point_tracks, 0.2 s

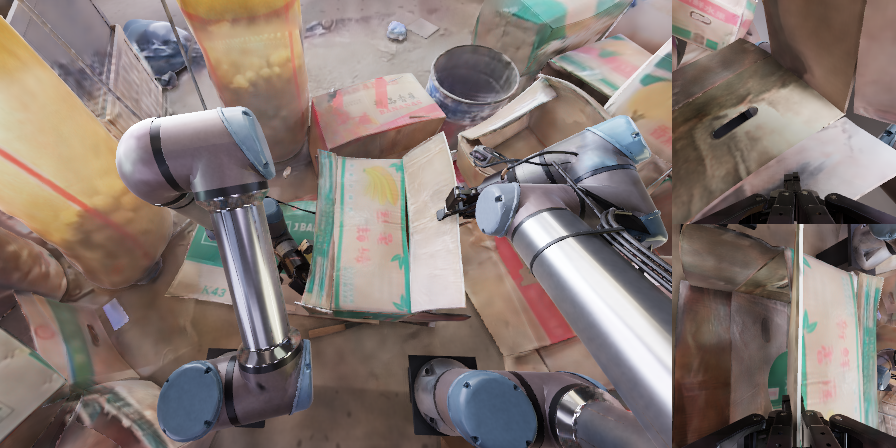R 246 -21 629, -56 32 76, -82 -29 -49, 5. L -47 218 750, 53 66 -54, -58 -18 -79, 0. Camera 945, -1 -42 -91
0: (495.6, 193.4, 0.538)
1: (446.5, 216.4, 0.635)
2: (439.5, 213.0, 0.623)
10: (299.0, 270.6, 0.814)
11: (316.5, 303.6, 0.742)
12: (321.1, 303.3, 0.758)

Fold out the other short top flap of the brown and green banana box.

0: (495.6, 193.4, 0.538)
1: (445.8, 216.0, 0.634)
2: (440.3, 213.4, 0.624)
10: (292.5, 267.7, 0.814)
11: (305.5, 300.4, 0.727)
12: (319.4, 299.4, 0.775)
